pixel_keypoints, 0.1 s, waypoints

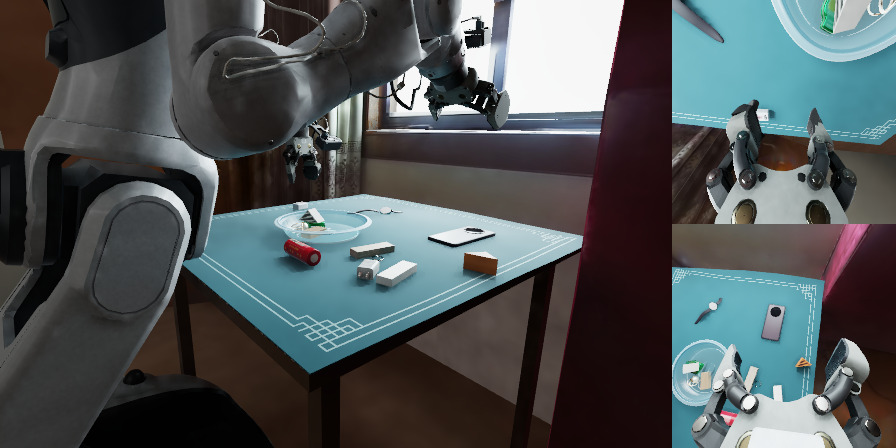R 247 -191 700, 55 41 73, 73 19 -66, 121. L -96 -128 1073, 7 98 18, -67 18 -72, 63. Camera 259, 0 -97 -25

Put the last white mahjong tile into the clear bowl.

L462368554452432557475427558
